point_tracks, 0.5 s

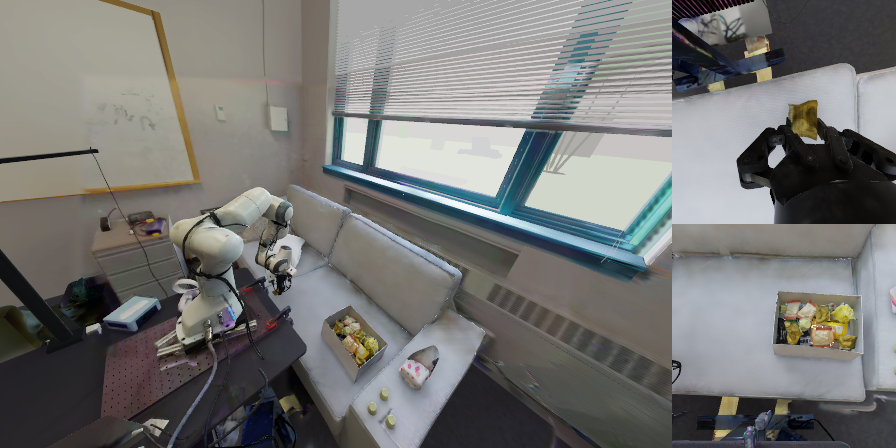R -384 451 1327, -25 89 37, -44 -45 78, 44. Camera 1075, 6 -89 -45
0: (281.6, 276.7, 1.282)
1: (280.1, 294.2, 1.302)
2: (278.0, 287.5, 1.352)

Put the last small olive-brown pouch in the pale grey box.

0: (294.1, 264.3, 1.207)
1: (292.6, 281.6, 1.239)
2: (290.8, 277.9, 1.267)
